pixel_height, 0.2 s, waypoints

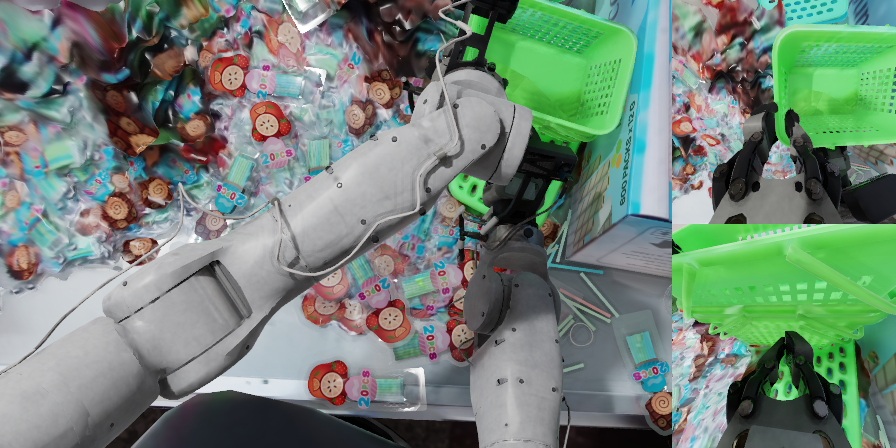R 238 1013 350, 10 13 99, 96 25 -13, 0. L 158 904 394, 14 77 62, 96 5 -28, 8. Camera 1129, 0 98 21, 100 0 0

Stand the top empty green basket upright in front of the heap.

R514128114500500500500 L466056246498500497492
